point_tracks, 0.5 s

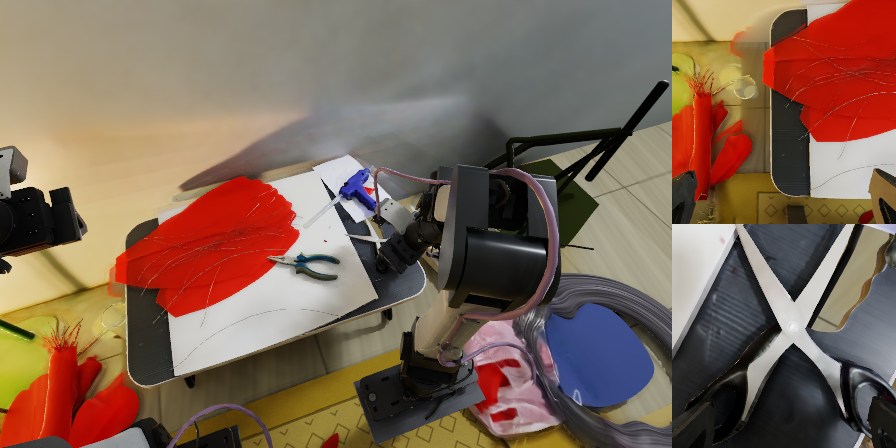R 128 54 800, -35 31 88, 65 -60 47, 78. L -387 18 477, -15 17 97, 94 -29 20, 90. Camera 693, 1 -61 -80
0: (425.4, 232.7, 0.693)
1: (381.1, 262.9, 0.777)
2: (406.9, 234.8, 0.823)
10: (-36.2, 220.6, 0.360)
11: (85.7, 225.4, 0.488)
12: (-6.3, 250.0, 0.466)

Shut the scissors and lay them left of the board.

0: (424.8, 233.7, 0.702)
1: (380.9, 264.1, 0.784)
2: (406.5, 236.0, 0.831)
